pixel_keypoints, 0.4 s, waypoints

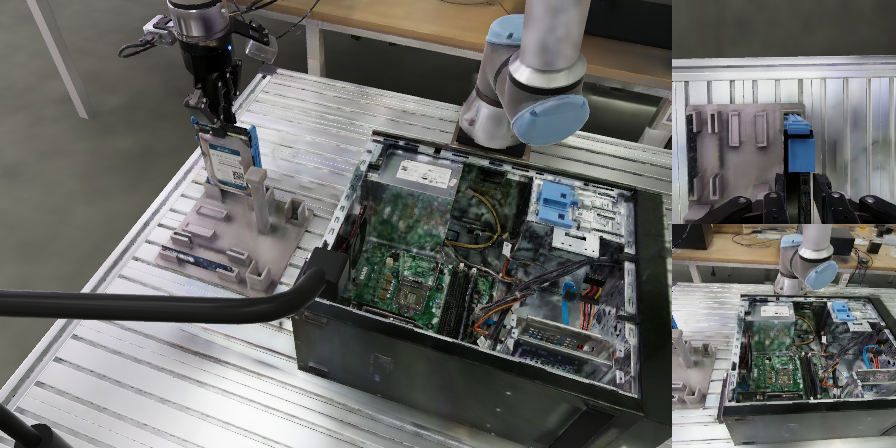R -184 -163 849, 0 65 76, 35 -71 61, 26. Camera 721, 0 -65 -76

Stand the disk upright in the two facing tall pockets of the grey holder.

R377271519387370526393359507
